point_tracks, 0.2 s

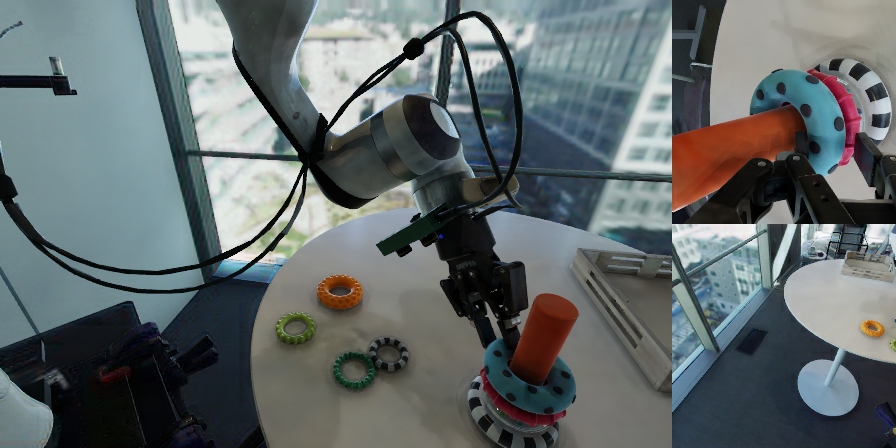R 212 149 432, 27 94 -21, -29 28 91, 39. Camera 432, 0 -88 -47
0: (467.0, 250.2, 0.456)
1: (517.9, 339.6, 0.405)
2: (484.0, 338.2, 0.459)

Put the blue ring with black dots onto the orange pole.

0: (465.3, 246.9, 0.457)
1: (516.0, 335.7, 0.405)
2: (482.4, 334.9, 0.459)
